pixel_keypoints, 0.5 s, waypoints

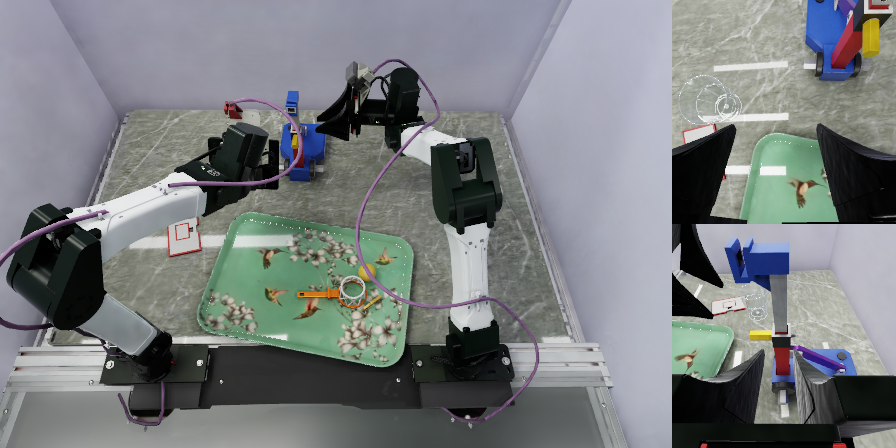R -34 -233 939, -100 -4 1, 4 -85 53, 30. L -191 -117 901, -6 -42 90, 100 3 9, 85. Camera 878, 1 -53 -85

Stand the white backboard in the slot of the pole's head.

R538352499484361496486335500 L350481520389491529338496526
